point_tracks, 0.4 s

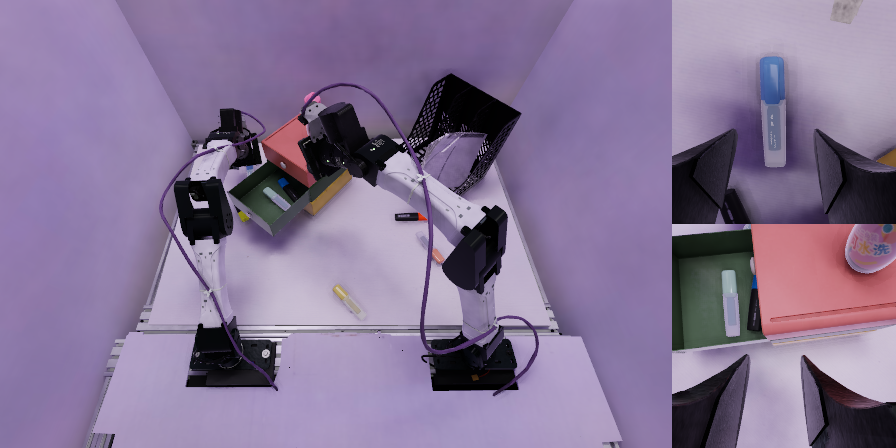R -52 -155 781, -56 -25 79, 74 -58 34, 42. L -307 -208 1061, -11 -12 99, 98 -18 9, 64. Camera 854, -2 -52 -85
0: (342.7, 167.7, 0.686)
1: (306.2, 169.3, 0.771)
2: (324.8, 156.8, 0.792)
10: (240.1, 160.7, 0.942)
11: (259.2, 161.7, 1.064)
12: (234.9, 165.6, 1.057)

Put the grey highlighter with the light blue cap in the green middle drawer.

0: (342.6, 167.7, 0.686)
1: (306.0, 169.3, 0.771)
2: (324.9, 156.7, 0.792)
10: (240.8, 163.5, 0.956)
11: (259.5, 164.3, 1.079)
12: (235.5, 168.3, 1.071)
